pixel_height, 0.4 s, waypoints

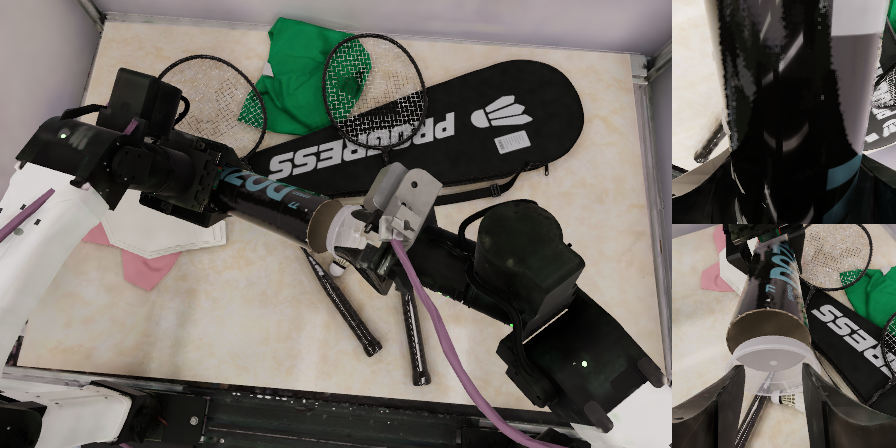R 14 472 115, -83 31 46, 48 1 88, 41. L -162 602 214, 19 95 24, 31 -29 91, 62. Camera 776, -1 97 26, 100 1 0

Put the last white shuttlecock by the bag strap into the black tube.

R337227302502500502512 L229189174500500500459
